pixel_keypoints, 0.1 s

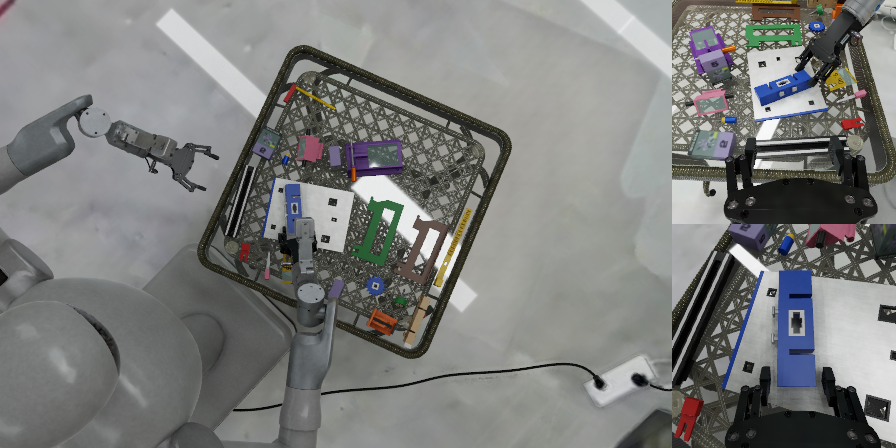R -99 21 1450, -17 -62 77, 98 -5 18, 50. L -296 -119 1327, 81 35 46, -35 93 -9, 69. Camera 1491, 0 -10 -99

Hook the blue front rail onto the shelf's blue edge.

R466559502448512502472509501 L321390500364449500378395500
